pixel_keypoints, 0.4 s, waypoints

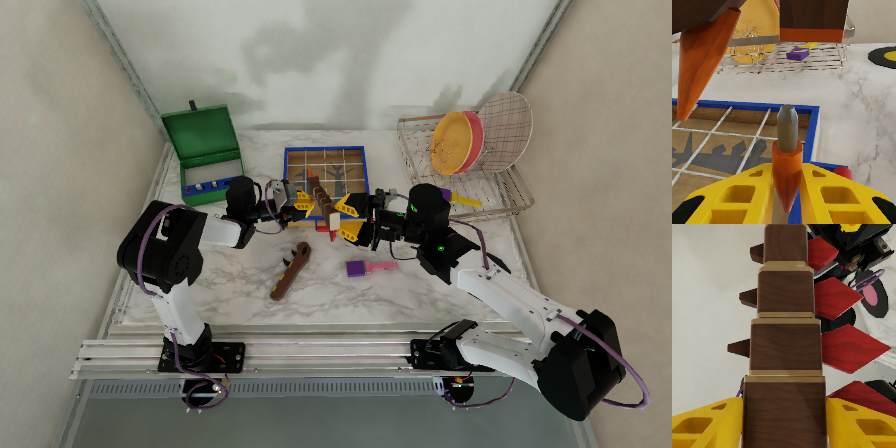R 9 -17 676, -94 -18 28, 1 82 57, 41. L -72 -55 862, 95 -18 27, 28 88 -38, 12. Camera 854, 2 -51 -86

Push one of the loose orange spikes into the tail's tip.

R560503500504481518504493483 L428476474475469467473459461
